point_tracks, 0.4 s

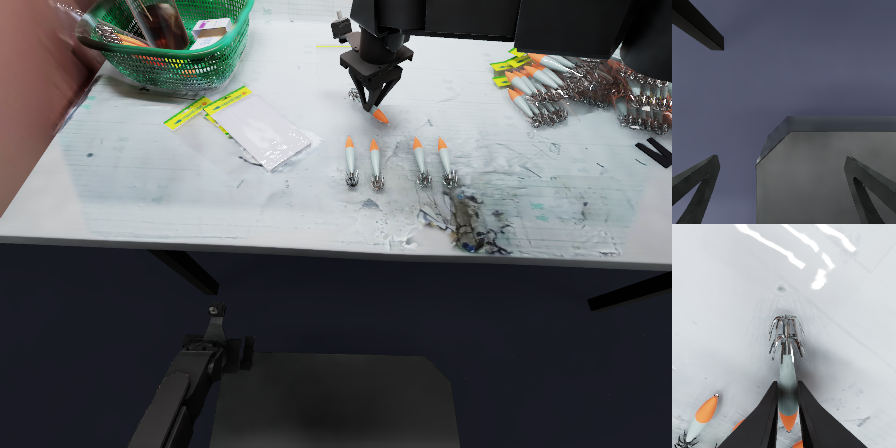R 63 -219 540, -1 50 87, 80 -52 31, 15. L -248 279 692, -1 15 99, 100 3 0, 99. Base. Camera 400, 2 -48 -88
0: (380.0, 33.2, 0.436)
1: (363.2, 106.8, 0.534)
2: (377.9, 99.2, 0.545)
10: (207.2, 360.4, 0.573)
11: (254.7, 345.5, 0.692)
12: (203.1, 343.9, 0.691)
base: (0.000, 0.000, 0.000)

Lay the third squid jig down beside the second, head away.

0: (384.7, 28.1, 0.412)
1: (370.7, 105.7, 0.512)
2: (374.3, 98.7, 0.521)
10: (207.1, 360.4, 0.573)
11: (254.6, 345.4, 0.692)
12: (203.0, 343.9, 0.691)
